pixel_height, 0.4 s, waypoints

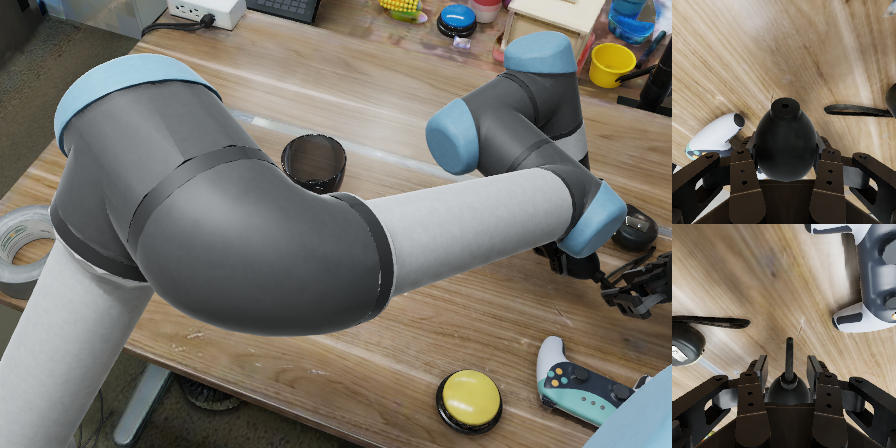R 371 753 437, -30 88 36, -77 0 -64, 36. L 317 766 498, 31 88 -37, 77 0 64, 41. Camera 870, 0 81 58, 100 0 0

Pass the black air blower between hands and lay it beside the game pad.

R618290102499500500496 L572253103500500500460
